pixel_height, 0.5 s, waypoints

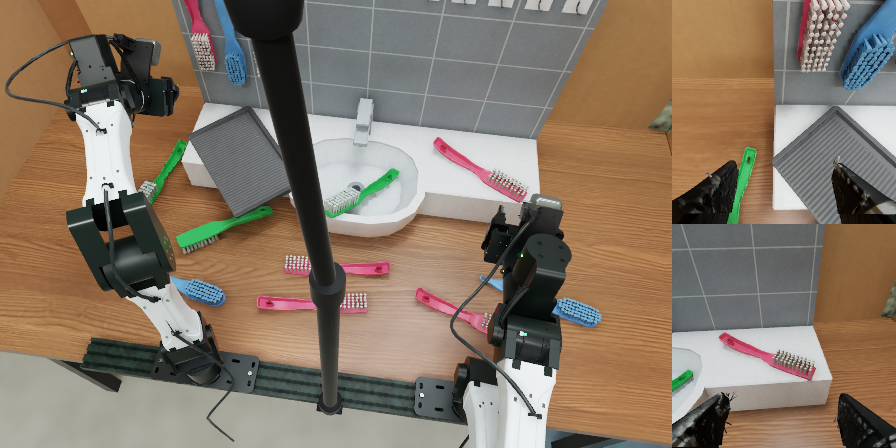R 302 695 428, 23 25 94, 97 1 -24, 57. L -343 684 712, 16 60 78, 98 -2 -18, 58. Camera 981, 0 86 51, 100 0 0

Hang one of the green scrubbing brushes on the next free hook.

R520217286500500500499 L145138155437521519501
